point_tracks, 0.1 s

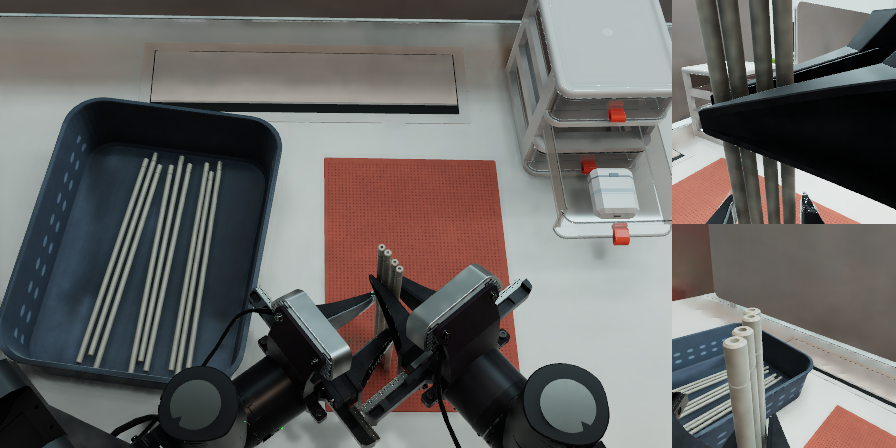R 43 50 743, -63 -67 38, 77 -57 29, 7. L 39 81 784, 80 -54 26, 60 71 -37, 30. Camera 861, 5 -49 -87
0: (487.1, 391.1, 0.698)
1: (374.4, 293.7, 0.739)
2: (399.3, 274.4, 0.747)
10: (268.7, 396.5, 0.752)
11: (397.7, 337.0, 0.774)
12: (362.6, 294.9, 0.793)

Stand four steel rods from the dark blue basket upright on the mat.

0: (486.9, 391.2, 0.697)
1: (374.8, 293.3, 0.739)
2: (398.9, 274.8, 0.747)
10: (268.4, 396.7, 0.753)
11: (396.1, 336.2, 0.777)
12: (363.5, 297.1, 0.794)
